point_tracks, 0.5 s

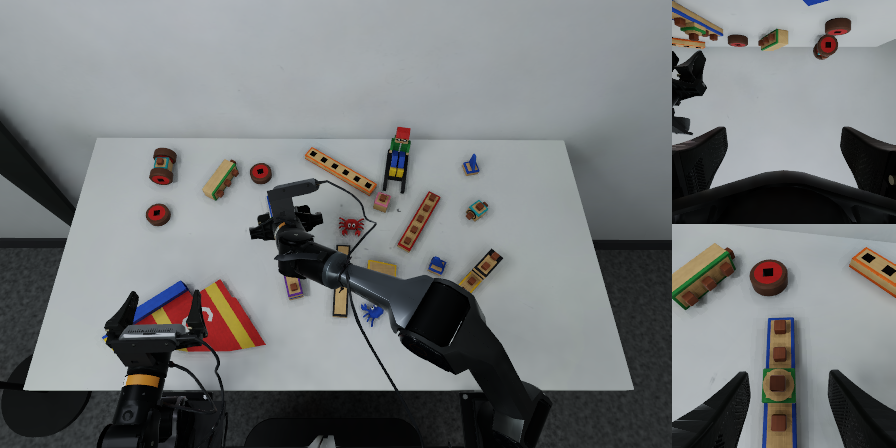R -113 -20 896, -22 -30 93, 96 -22 16, 54. L -290 128 714, -3 -79 61, -100 2 -3, 100. Camera 884, 1 -42 -91
0: (289.4, 232.9, 0.785)
1: (265.6, 218.5, 0.890)
2: (299.7, 211.0, 0.902)
10: (147.8, 370.3, 0.640)
11: (129.3, 300.2, 0.712)
12: (200.6, 298.6, 0.715)

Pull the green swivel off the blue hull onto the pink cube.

0: (282.4, 235.5, 0.808)
1: (261.4, 220.5, 0.915)
2: (294.1, 213.1, 0.924)
